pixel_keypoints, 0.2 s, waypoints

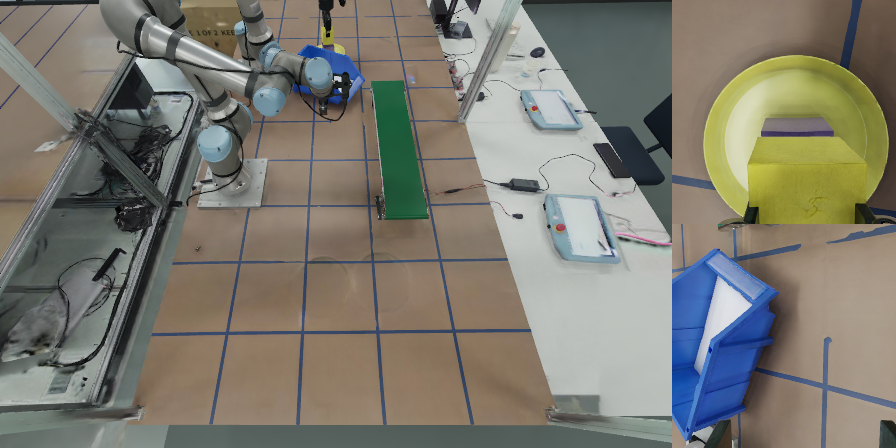R -45 -488 1116, 1 -21 98, 1 98 21, 87. L -47 -1005 1532, 1 49 87, 18 85 -49, 52. Camera 967, -2 -50 -87

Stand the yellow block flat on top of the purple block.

R486299500488286499489334501 L490180507491221513491217500
